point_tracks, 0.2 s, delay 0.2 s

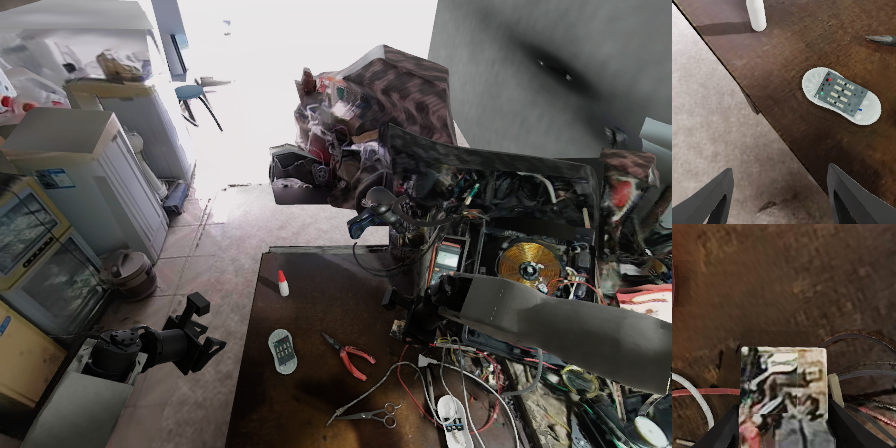R 182 270 833, -27 60 75, 38 -65 66, 50. L -269 247 719, 42 17 89, 78 43 -45, 59. Base. Camera 827, 0 -71 -70
0: (431.8, 312.3, 0.743)
1: (405.2, 344.0, 0.810)
2: (411.8, 319.9, 0.856)
10: (162.8, 347.1, 0.612)
11: (223.5, 349.0, 0.701)
12: (201.0, 327.8, 0.736)
base: (0.000, 0.000, 0.000)

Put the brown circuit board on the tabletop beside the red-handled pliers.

0: (421.2, 310.1, 0.746)
1: (398.2, 335.5, 0.824)
2: (400.8, 326.0, 0.843)
10: (162.9, 347.0, 0.612)
11: (223.6, 349.1, 0.701)
12: (200.9, 327.8, 0.737)
base: (0.000, 0.000, -0.001)
